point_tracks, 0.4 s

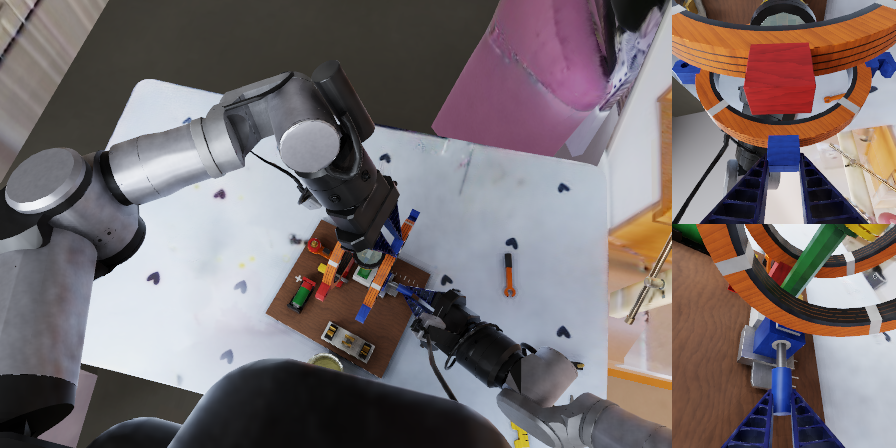R 146 138 877, -64 -42 65, 41 -89 -18, 15. L 91 32 688, 44 53 72, 48 -82 32, 25. Camera 915, 0 -37 -93
0: (457.0, 326.7, 0.799)
1: (404.7, 299.8, 0.880)
2: (412.3, 284.9, 0.873)
10: (363.4, 201.0, 0.602)
11: (399.4, 232.8, 0.695)
12: (387.1, 256.3, 0.681)

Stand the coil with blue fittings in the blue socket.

0: (455.5, 326.0, 0.799)
1: (404.9, 296.1, 0.878)
2: (409.3, 287.5, 0.875)
10: (363.2, 200.4, 0.602)
11: (400.5, 229.4, 0.698)
12: (385.3, 258.5, 0.680)
